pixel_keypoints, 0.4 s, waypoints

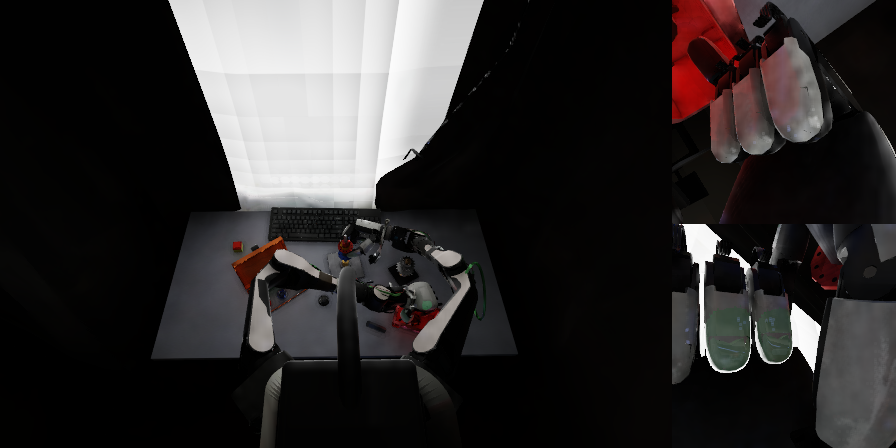R 34 92 1193, -74 43 -52, 66 63 -41, 21, tips 38 93 75, 40 49 82, 18 74 8, 34 71 -5, 48 69 -18. L 272 315 1156, 20 88 44, 92 -32 21, 35, tips 29 -99 89, 32 -42 96, 16 -73 20, 28 -76 2, 48 -71 -4. Camera 1170, 0 -55 -83

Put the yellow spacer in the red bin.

R533515500507534497513542502t501500500i500500500 L576587470588625471571636470t500499500i500501500
